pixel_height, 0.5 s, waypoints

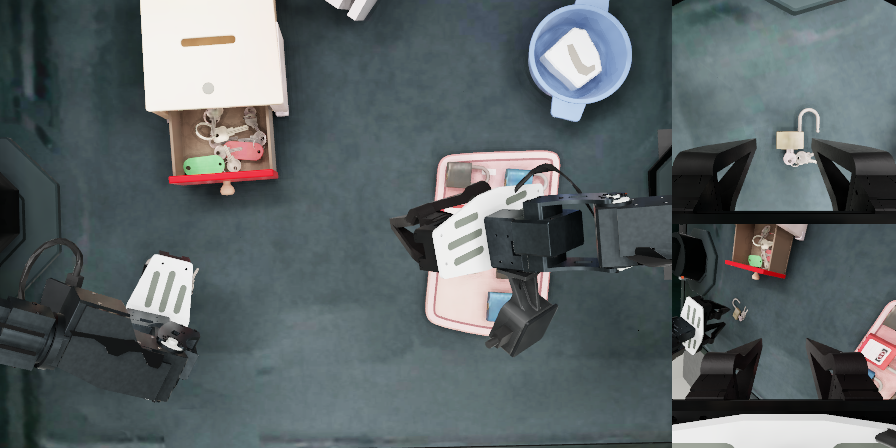R 75 693 -10, -63 77 3, 75 60 28, 44. L -213 826 -108, -26 95 16, 30 -8 95, 51. Camera 869, 0 100 -2, 100 0 0

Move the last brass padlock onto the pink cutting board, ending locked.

R416219176500500500501 L170293012494498506499
